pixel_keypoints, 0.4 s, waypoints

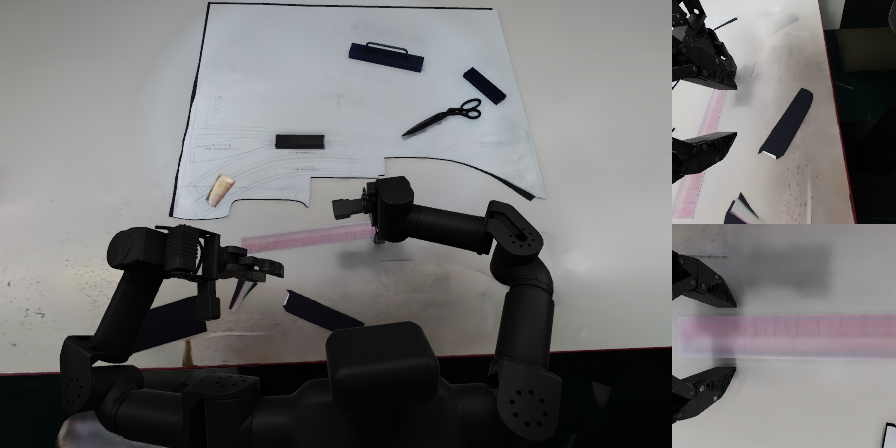R 115 7 1222, 1 37 93, -14 -92 37, 75. L -151 119 977, 58 28 76, -81 25 53, 55. Camera 1141, -1 -37 -93

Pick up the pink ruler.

R542479497542523500537486495 L397560500426580498447571502
